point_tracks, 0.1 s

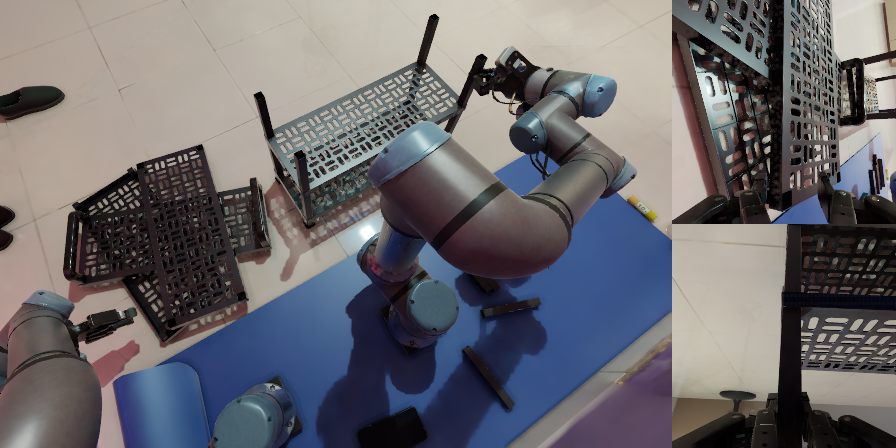R 366 -389 891, -46 -48 75, -85 49 -20, 22. L -515 232 858, 68 -17 72, 56 -52 -65, 48. Camera 1003, 0 -40 -92
0: (515.8, 82.3, 0.801)
1: (482.7, 71.4, 0.896)
2: (470.5, 77.9, 0.887)
10: (71.1, 336.2, 0.771)
11: (132.4, 311.9, 0.836)
12: (127.9, 321.3, 0.880)

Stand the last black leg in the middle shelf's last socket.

0: (514.9, 83.8, 0.804)
1: (478.8, 74.4, 0.896)
2: (472.9, 77.5, 0.892)
10: (71.2, 336.2, 0.771)
11: (132.5, 311.8, 0.835)
12: (127.9, 321.3, 0.880)
